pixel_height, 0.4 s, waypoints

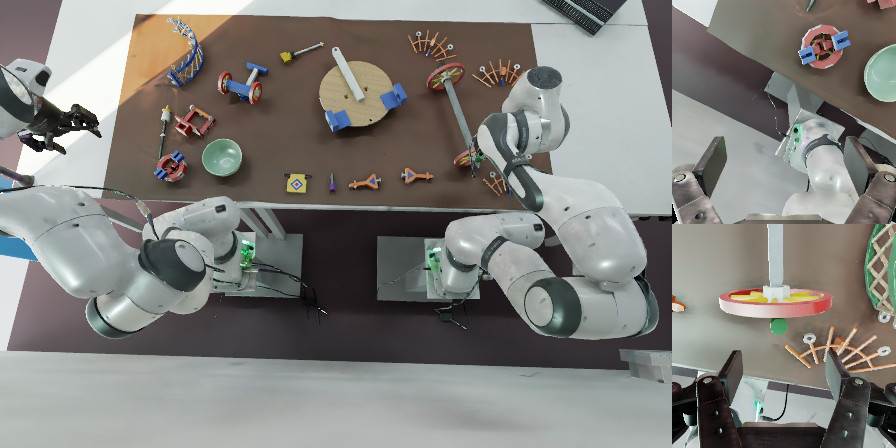R 480 970 490, 9 100 1, 97 -9 23, 68. L -627 775 408, 1 100 1, 88 -1 48, 88. Camera 1142, 0 97 25, 100 0 0

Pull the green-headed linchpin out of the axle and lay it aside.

R486150157501502501499 L082144367500500500500
